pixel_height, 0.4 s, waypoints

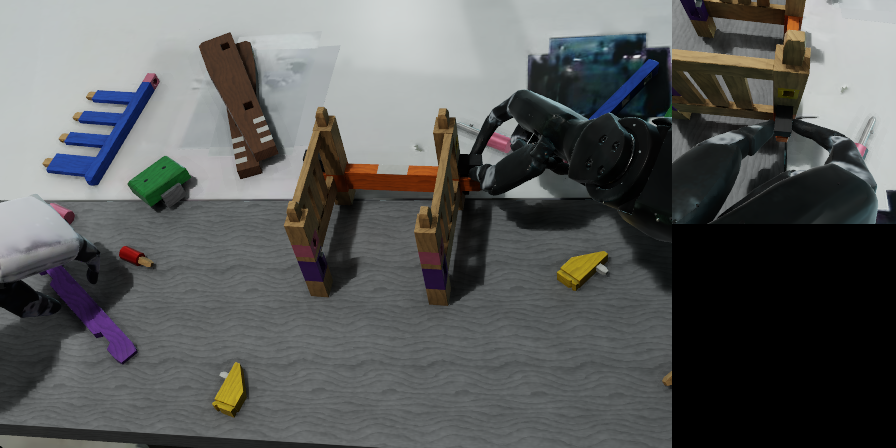R 2 661 581, -71 70 12, 12 -5 99, 12, tips 3 93 171, 5 131 183, -7 91 119, -28 92 121, -46 95 119. L -401 693 508, 0 100 0, 74 0 67, 35, tips 14 101 164, 16 159 170, 22 103 108, 41 105 108, 58 110 105. Camera 720, -15 77 62, 98 19 0

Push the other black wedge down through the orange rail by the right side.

R474165057500500500518t500497501i500506502 L072292028500500500504t500501500i500500500
